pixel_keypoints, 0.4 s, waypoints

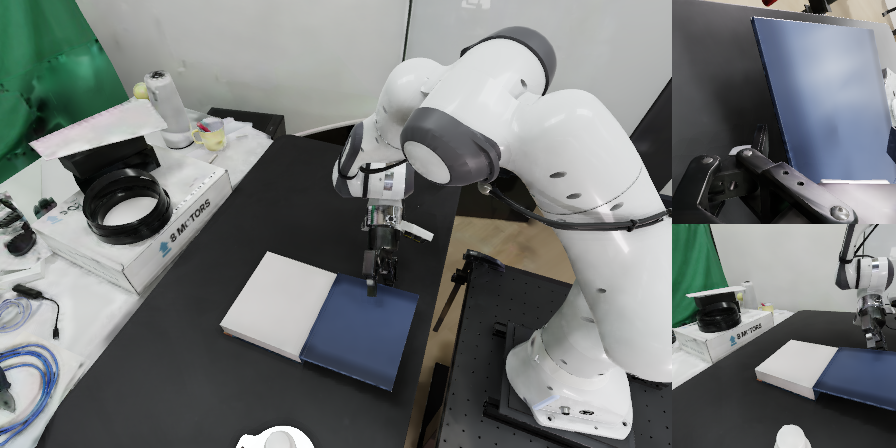R 104 175 891, -7 98 -19, -51 -20 -84, 84. Camera 842, 0 -67 -75

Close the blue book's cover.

R545528464550607472531604460
